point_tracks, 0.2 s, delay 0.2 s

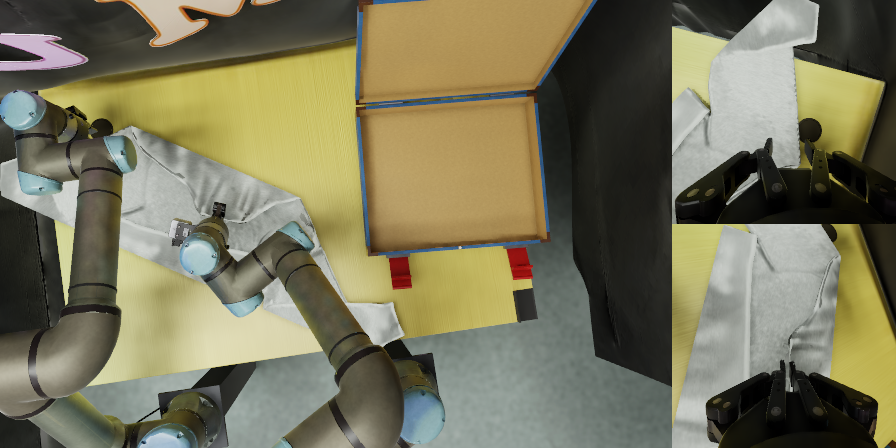R -292 -5 1306, -10 -23 97, 25 -95 -19, 9. L -596 -204 1308, 0 3 100, -37 -93 3, 54. Camera 1379, 0 -4 -100
0: (212.3, 233.6, 1.189)
1: (217.2, 227.4, 1.308)
2: (219.6, 216.3, 1.303)
10: (72.1, 132.0, 1.188)
11: (91.0, 128.4, 1.309)
12: (101.7, 155.9, 1.307)

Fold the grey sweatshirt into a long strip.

0: (212.8, 233.4, 1.191)
1: (218.1, 225.8, 1.310)
2: (219.9, 218.0, 1.306)
10: (69.7, 123.2, 1.200)
11: (87.7, 120.8, 1.322)
12: (100.0, 147.2, 1.319)
